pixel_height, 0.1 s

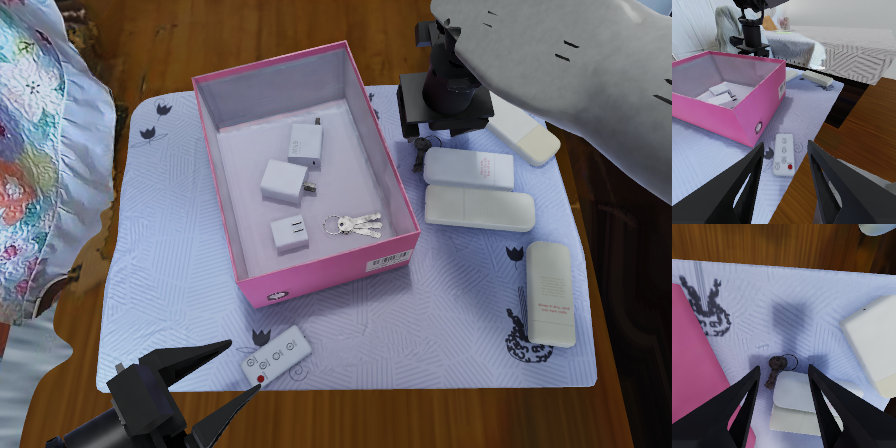R 123 520 361, -1 99 10, 100 0 9, 57. L -105 460 44, 75 35 56, 59 0 -80, 50. Base. Camera 551, -1 92 40, 100 1 0

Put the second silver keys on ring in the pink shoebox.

R428141020498498500501 L235371090500500500501
